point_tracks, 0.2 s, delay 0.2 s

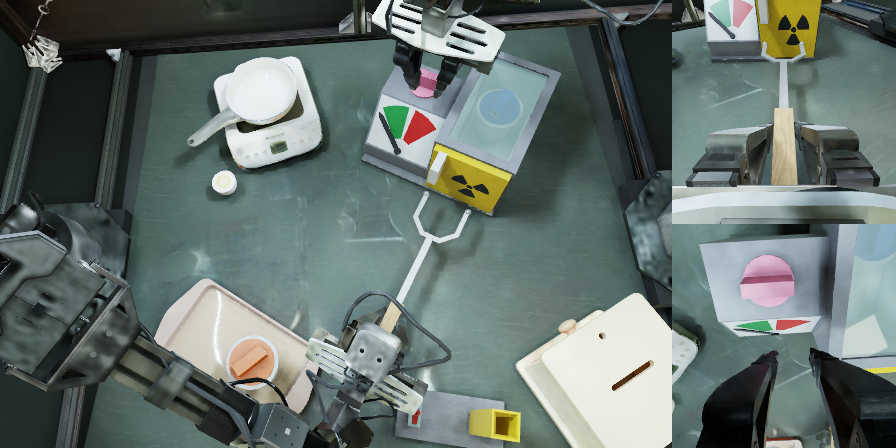R 121 -184 666, 10 34 94, 87 43 -25, 23. L 75 126 675, 45 -59 67, 88 42 -21, 18. Camera 732, -7 -36 -93
0: (434.5, 21.1, 0.554)
1: (412.4, 80.2, 0.672)
2: (441.7, 91.6, 0.661)
10: (353.9, 389.7, 0.594)
11: (404.0, 324.0, 0.671)
12: (378.7, 311.0, 0.679)

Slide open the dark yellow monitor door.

0: (439.2, 109.9, 0.549)
1: (416.8, 149.3, 0.668)
2: (445.9, 161.2, 0.658)
10: (354.0, 389.7, 0.595)
11: (399.3, 321.6, 0.673)
12: (383.3, 313.4, 0.678)
